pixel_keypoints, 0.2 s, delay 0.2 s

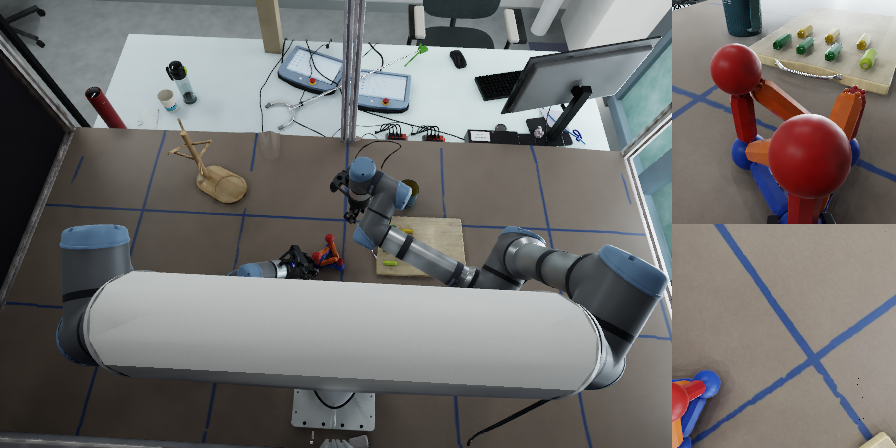R 77 -30 1510, 0 43 90, 62 -71 34, 48. L -70 151 1559, 68 -5 73, 46 80 -38, 34. Camera 1489, 1 -44 -90

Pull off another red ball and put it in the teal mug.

R494493484486526485502505485 L457567501482565506479559498
